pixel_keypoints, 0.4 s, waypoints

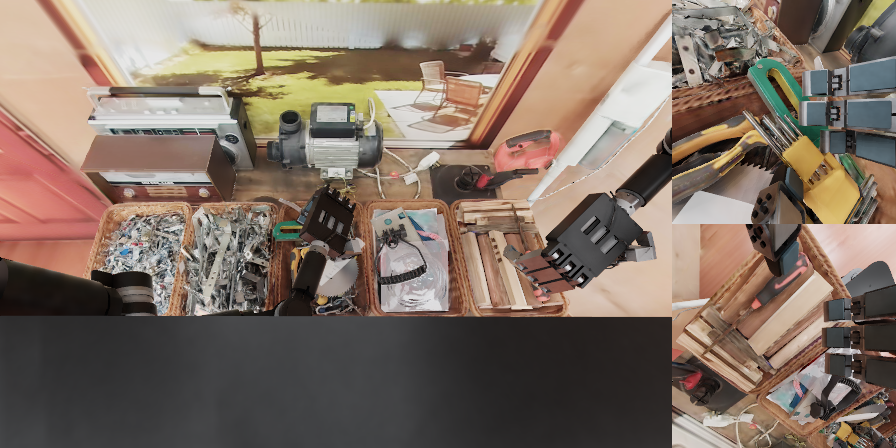R 475 83 705, 7 8 99, 99 -13 -6, 60, tips -113 -58 135, -121 -126 136, -96 -146 136, -73 -166 129. L -36 37 873, -47 42 77, -30 -90 31, 22, tips -109 67 130, -110 112 121, -70 112 123, -48 131 116. Base. Head 0 63. Camera 864, 1 -45 -89

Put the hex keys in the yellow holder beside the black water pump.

R753560500696559500730553500t500499500i500500500m499499500r500500500 L508489493485510492488526495i500500500m499501500r500500500 B500500500
